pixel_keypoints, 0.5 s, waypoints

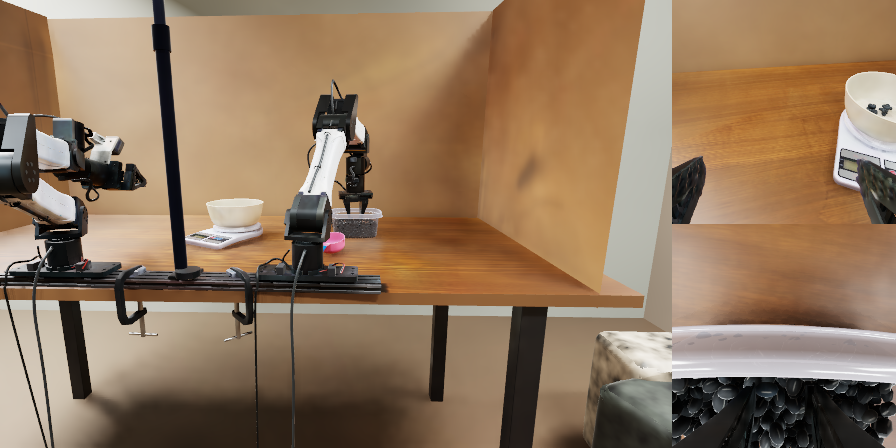R 59 -12 1253, 1 97 23, 100 -2 4, 26. L -547 -111 1054, 23 7 97, 97 5 -23, 95. Camera 290, 0 -98 -20

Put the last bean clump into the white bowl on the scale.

R520443501513501500526500500 L255424500312438499273436501
